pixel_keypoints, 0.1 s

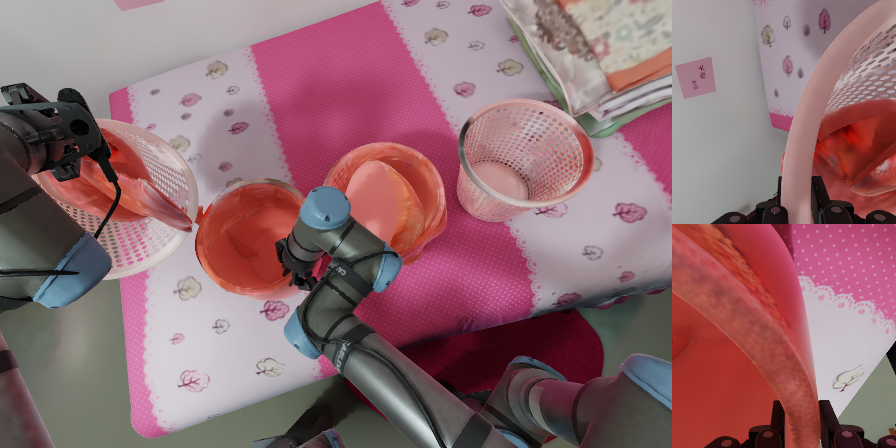R -109 127 755, -29 51 81, 61 75 -25, 25. L -431 -151 503, -33 -36 87, 20 88 44, 17. Camera 988, -12 -32 -94

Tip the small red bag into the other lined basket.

R465547500449566501461592499 L203377495242362483235343494
